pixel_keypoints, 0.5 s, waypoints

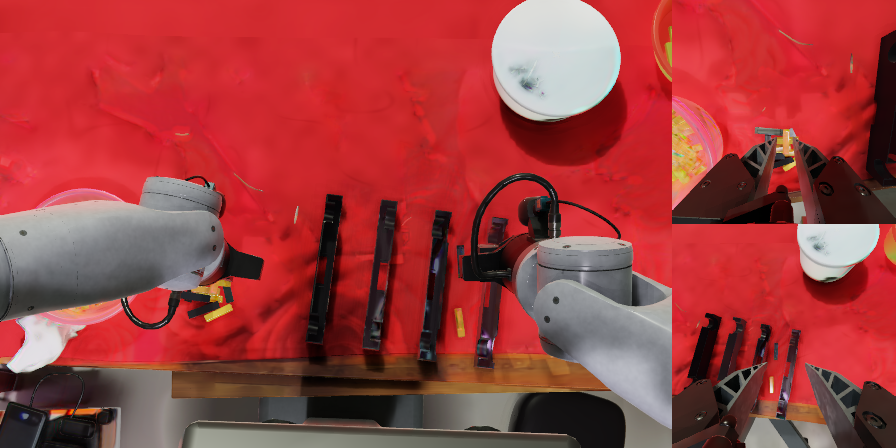R 195 33 949, -4 -11 99, 100 -4 4, 43. L -155 60 1052, 0 18 98, 98 20 -3, 19. Camera 1086, 0 -19 -98

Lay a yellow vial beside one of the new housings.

R810565483737537485797527484 L365551500392576500366568500
